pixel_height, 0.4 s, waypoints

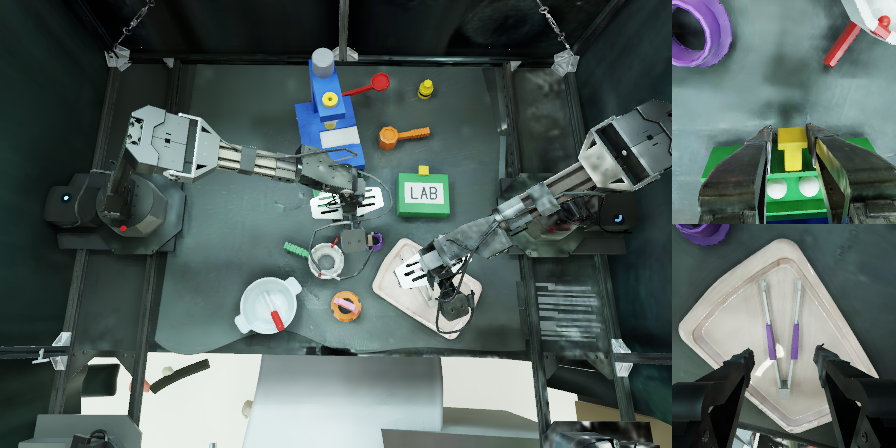R 196 931 158, 1 100 -2, 93 -1 36, 50. L 29 952 293, 1 100 -1, -98 1 -18, 20. Camera 983, 1 96 27, 100 -1 0

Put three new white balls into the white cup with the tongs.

R422271052500500500501 L345219031500500500487
